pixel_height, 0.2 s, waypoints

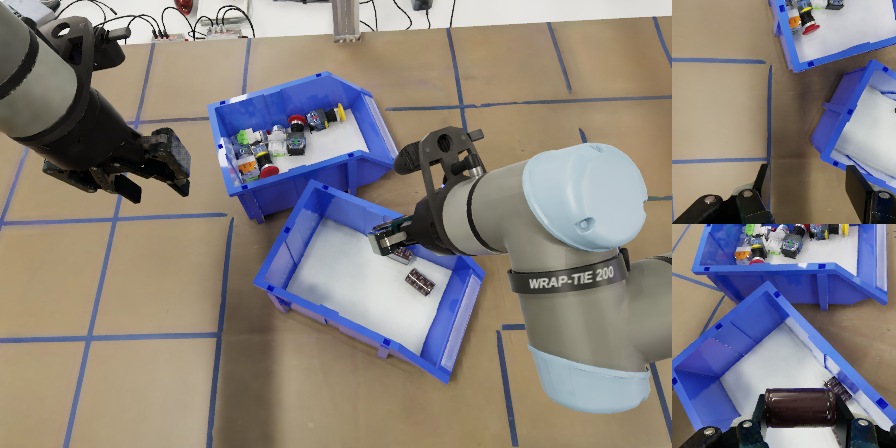R 52 542 233, -37 88 31, 87 21 44, 52. L -234 436 245, 15 99 4, 99 -15 4, 61. Camera 766, -5 91 41, 100 5 0

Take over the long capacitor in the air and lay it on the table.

R369219242520454512461 L215193317499502467499
